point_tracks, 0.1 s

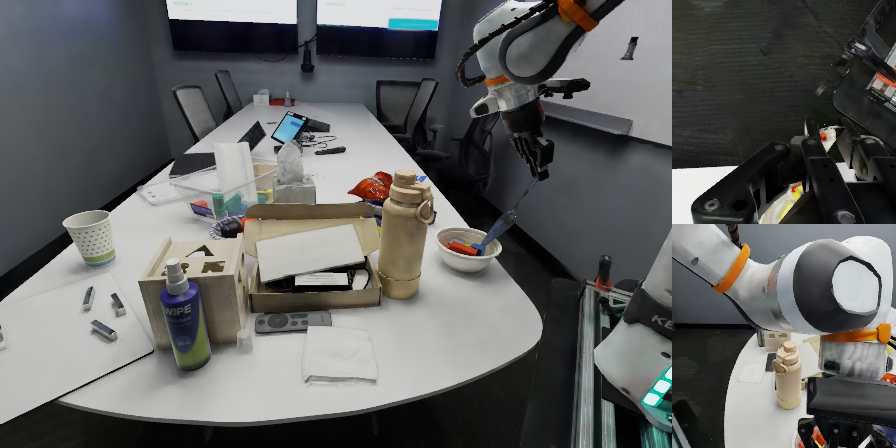R 451 -113 737, 48 81 35, -1 40 -92, 20. Camera 447, 2 -90 -44
0: (524.9, 123.4, 0.695)
1: (535.1, 170.7, 0.755)
2: (545.1, 175.4, 0.718)

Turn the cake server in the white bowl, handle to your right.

0: (509.3, 124.7, 0.738)
1: (523.3, 170.2, 0.788)
2: (529.5, 171.3, 0.769)
